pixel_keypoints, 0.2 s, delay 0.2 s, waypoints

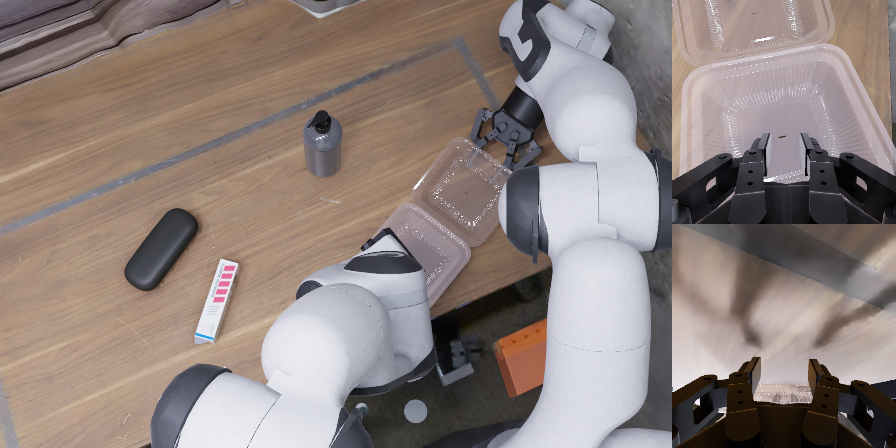R 278 -108 1343, -47 77 43, 77 60 -22, 43. L 126 73 1288, 48 -12 87, 61 76 -23, 27. Camera 1273, 0 -30 -95

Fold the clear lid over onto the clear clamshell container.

R689330451635398456664428456 L542585514579582513562552513
